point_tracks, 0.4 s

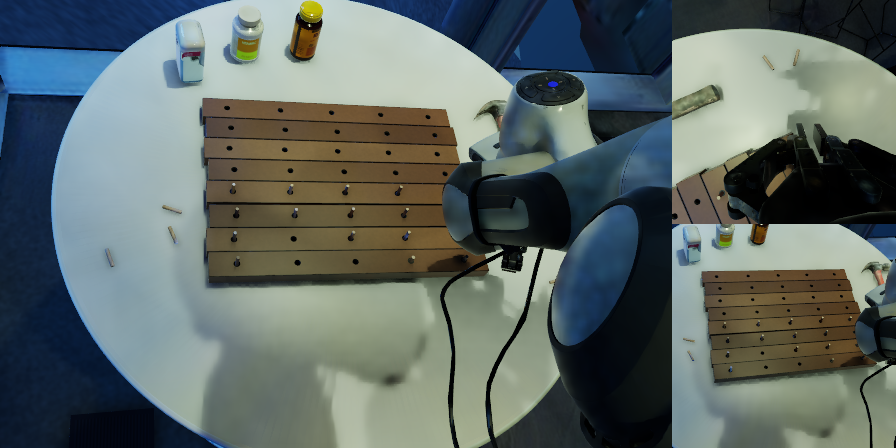R 262 53 927, 11 58 81, -29 79 -53, 18. Camera 850, 21 -48 -85
0: (521.7, 211.7, 0.831)
1: (512.8, 249.4, 0.937)
2: (509.2, 270.3, 0.917)

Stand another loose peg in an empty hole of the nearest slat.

0: (532.2, 218.8, 0.869)
1: (545.5, 263.4, 0.957)
2: (538.5, 282.3, 0.938)
